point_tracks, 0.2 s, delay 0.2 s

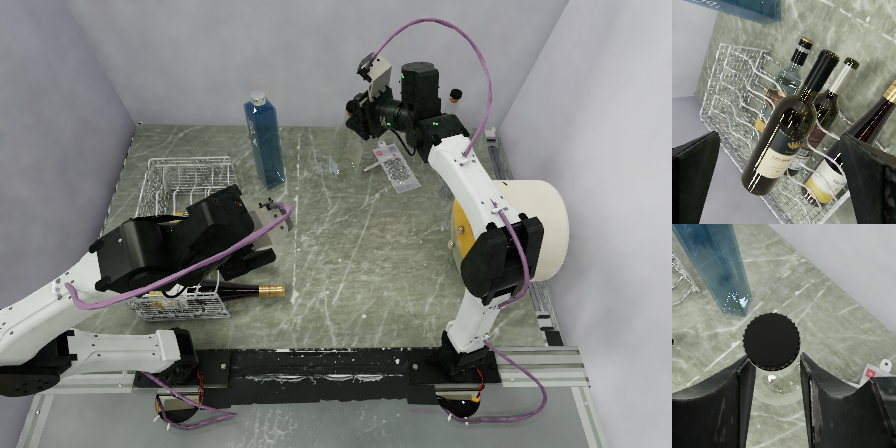R 41 -234 878, -71 -36 61, 65 -65 38, 30. L -187 7 711, 23 -33 91, 44 88 20, 87. Camera 931, 4 -52 -85
0: (397.9, 130.0, 0.805)
1: (347.1, 124.8, 0.868)
2: (361.5, 112.4, 0.888)
10: (194.8, 254.6, 0.601)
11: (246.5, 253.4, 0.722)
12: (217.4, 201.5, 0.700)

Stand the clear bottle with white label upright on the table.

0: (386.1, 103.2, 0.814)
1: (350.5, 82.5, 0.884)
2: (357.9, 79.3, 0.890)
10: (161.6, 244.7, 0.604)
11: (201.8, 254.9, 0.731)
12: (187.8, 198.5, 0.710)
